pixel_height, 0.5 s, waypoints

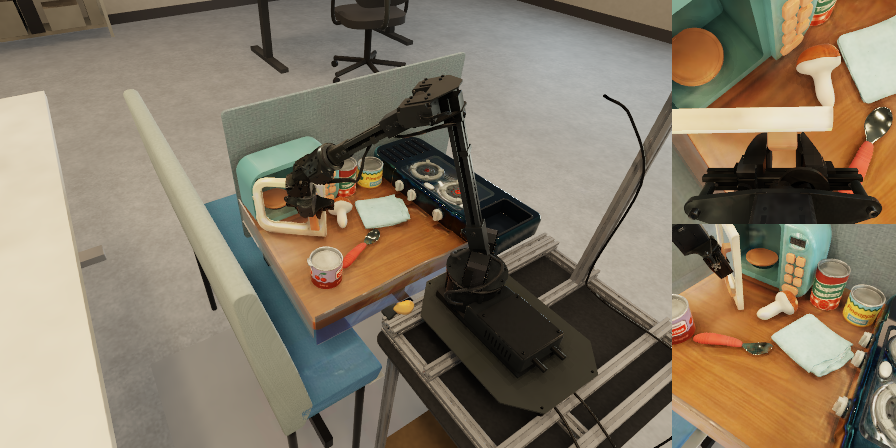R -50 572 696, 6 91 42, 99 -1 -13, 20. Camera 664, 0 66 75, 100 0 0

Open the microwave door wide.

R285233093500572501496
